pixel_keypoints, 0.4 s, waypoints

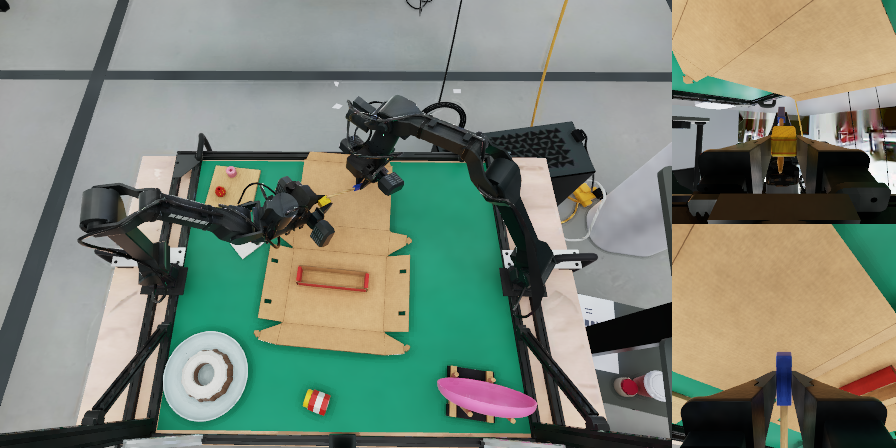R 66 -105 1029, -32 61 72, 63 71 -32, 11. L -26 -54 972, 70 -35 62, -63 -71 31, 22. Camera 1012, -1 -40 -91

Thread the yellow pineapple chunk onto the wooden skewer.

R543389500522437498528444502 L447496487481463488490477491
